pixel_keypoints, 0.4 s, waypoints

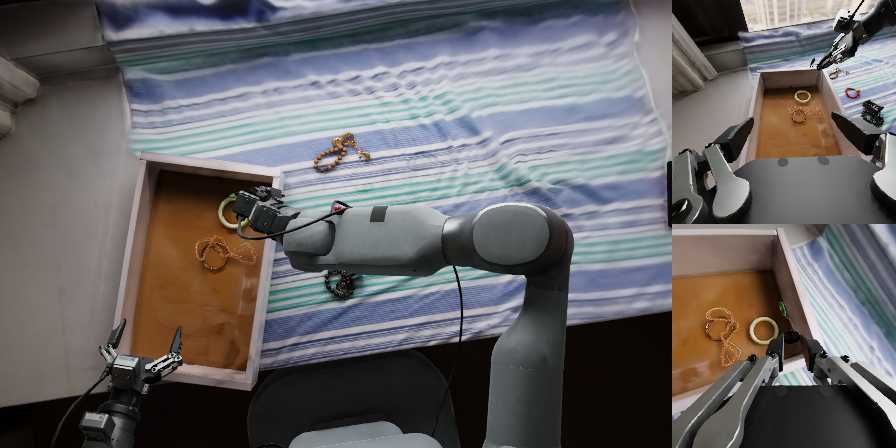R -178 -58 1189, -43 -31 85, 40 -91 -12, 25. L -346 185 1074, 11 -75 66, 99 12 -2, 100. Camera 1328, 0 -8 -100

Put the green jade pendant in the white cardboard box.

R392489553370462539374449540
